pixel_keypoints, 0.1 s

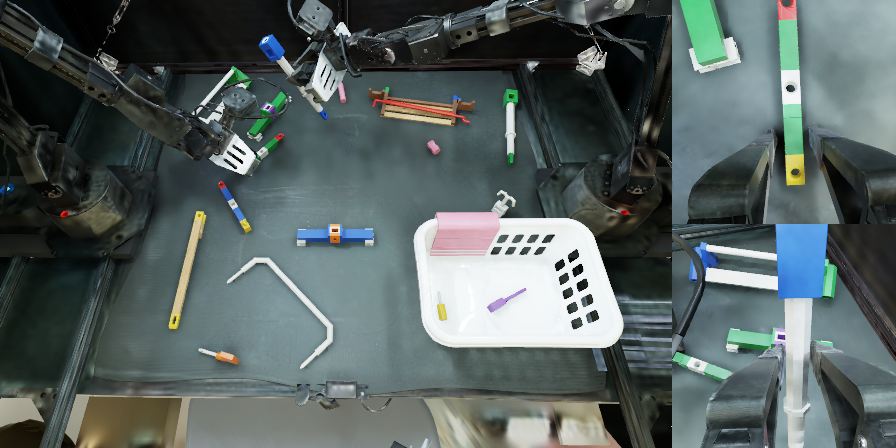R -83 -288 775, -80 -6 60, 33 -87 36, 14. L -181 -129 839, 35 6 93, 77 54 -33, 21. Camera 674, -2 -50 -87

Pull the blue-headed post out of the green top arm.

R515260503470299524473287517 L378387500420414501408402499
